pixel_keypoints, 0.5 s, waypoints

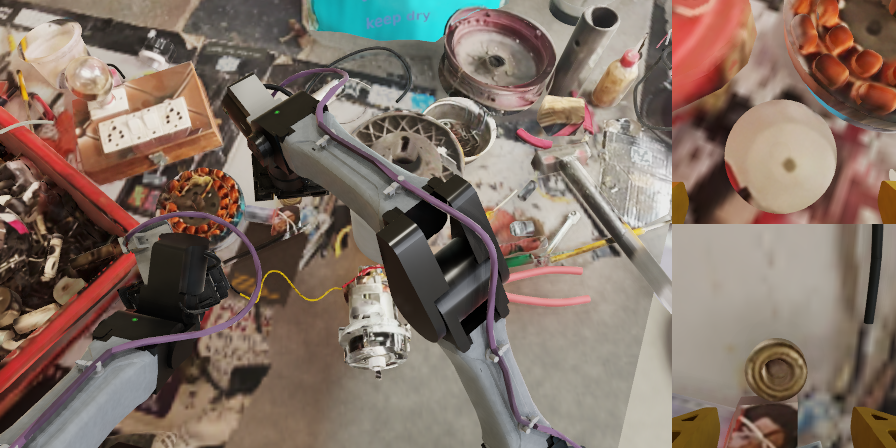R -68 -59 841, -3 18 98, 99 -9 5, 54. L -233 78 782, -28 -21 94, 91 -38 18, 81. Camera 784, -2 -44 -90

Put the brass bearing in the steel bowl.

R451431560433462551475456552 L345622571371557557312596559
